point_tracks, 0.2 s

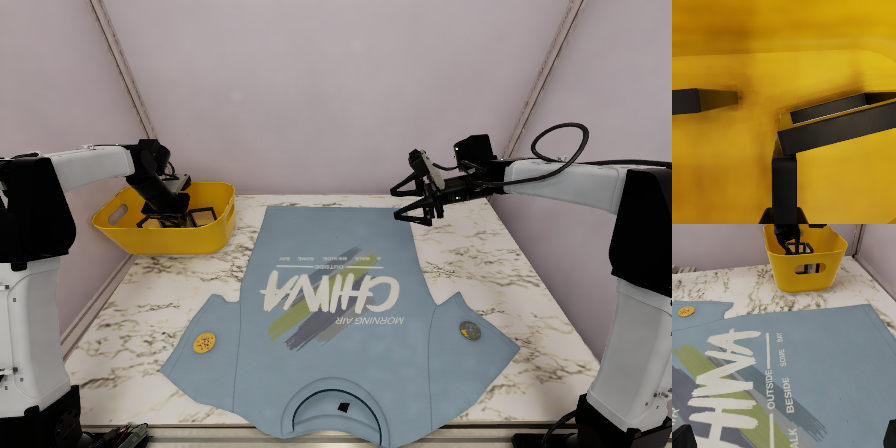R 142 -51 619, -95 18 25, 8 -62 78, 93. L -435 -9 761, 0 52 86, 100 2 -1, 9. Camera 561, 1 -77 -64
0: (453.2, 190.6, 0.590)
1: (400.4, 216.5, 0.575)
2: (395.6, 189.0, 0.664)
10: (157.7, 194.8, 0.659)
11: (186.9, 220.8, 0.761)
12: (176.7, 220.7, 0.762)

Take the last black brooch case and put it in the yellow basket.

0: (454.9, 188.6, 0.584)
1: (401.7, 214.5, 0.568)
2: (396.5, 186.6, 0.657)
10: (154.6, 193.3, 0.651)
11: (182.9, 220.2, 0.753)
12: (174.3, 220.1, 0.753)
